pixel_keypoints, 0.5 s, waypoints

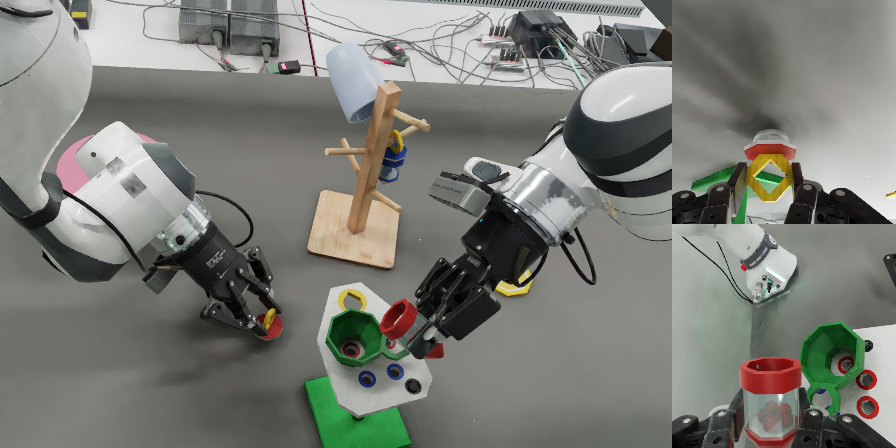R 87 127 610, -68 73 5, -12 -19 97, 40. L -104 143 838, 57 71 41, 38 -67 64, 38. Camera 787, 14 -64 -75

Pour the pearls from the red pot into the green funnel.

R625528497569669536567661473 L382561503436633489430649517
